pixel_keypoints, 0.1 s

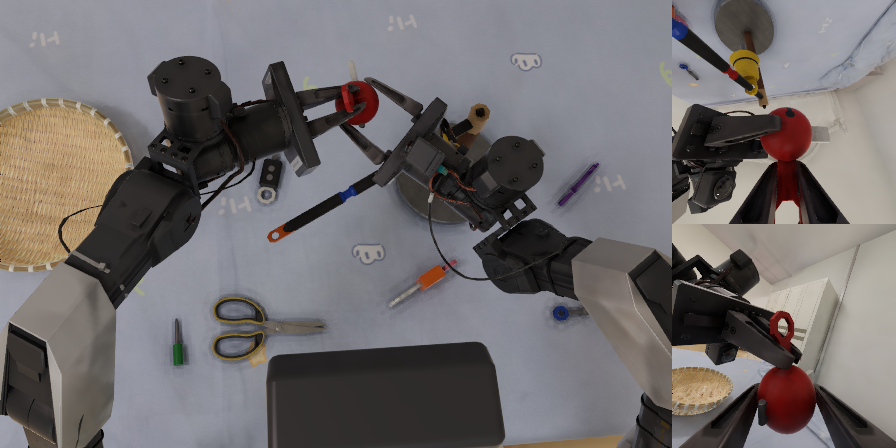R 26 -135 722, -78 -62 7, 60 -78 -18, 49. L 16 -133 686, 89 -36 28, -37 -93 -3, 15. Camera 1002, 0 -23 -97

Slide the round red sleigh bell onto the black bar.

R607419499516337493530309503 L411370499506282500524349500
